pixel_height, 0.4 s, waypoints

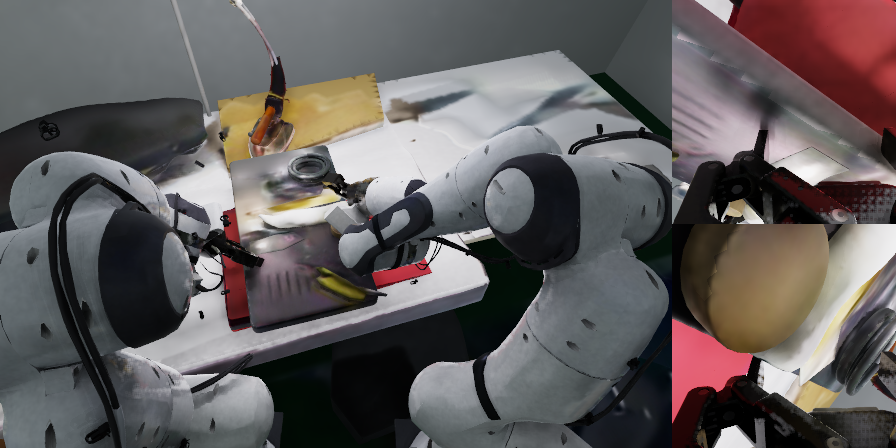R 6 814 668, -43 69 58, -71 -66 25, 88. L -204 841 509, 51 83 22, -73 28 62, 88. Camera 957, 0 81 58, 100 0 0

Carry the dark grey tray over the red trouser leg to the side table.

R371187147499513503500 L300241123500501499500
